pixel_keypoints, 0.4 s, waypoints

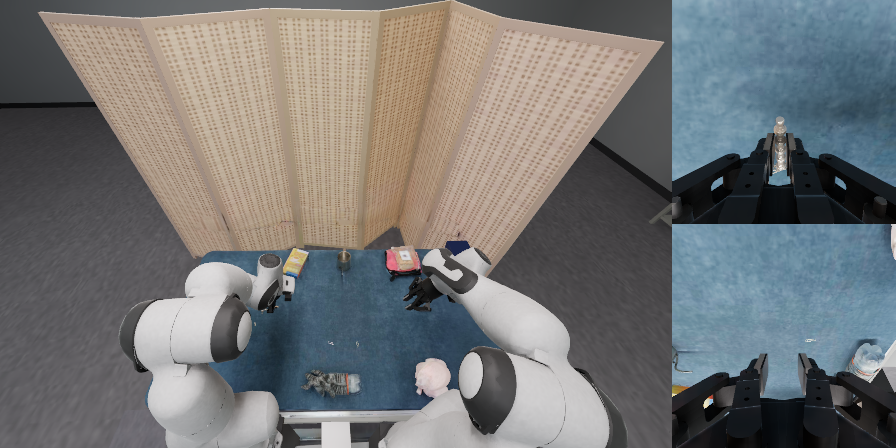R 274 295 1008, -52 60 60, 4 72 -69, 28. L -268 344 1122, -15 68 71, 7 73 -68, 10. Camera 1150, 0 -69 -72

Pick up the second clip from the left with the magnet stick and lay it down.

R596595500571606504574628496 L445595556435616547436611539
